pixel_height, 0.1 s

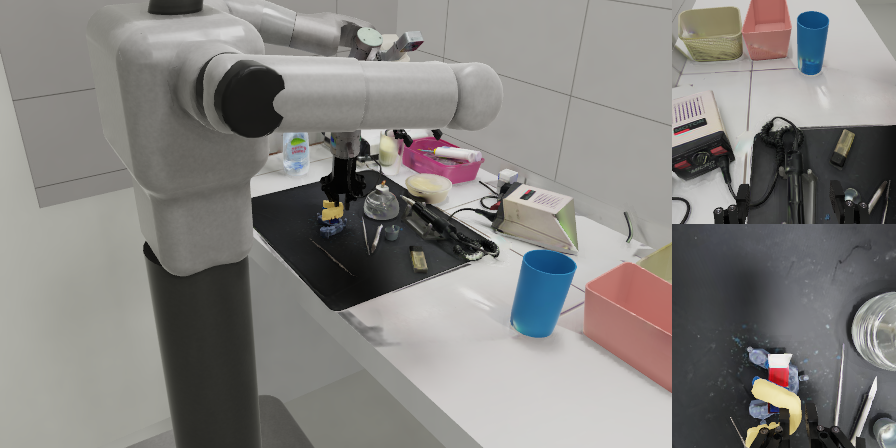R 13 569 1140, -4 96 26, 99 0 13, 13. L 178 447 1205, 45 50 -74, -85 -1 -52, 69. Camera 638, 0 48 88, 100 0 0

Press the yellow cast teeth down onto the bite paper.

R343203067500498499487 L422136191500500500501
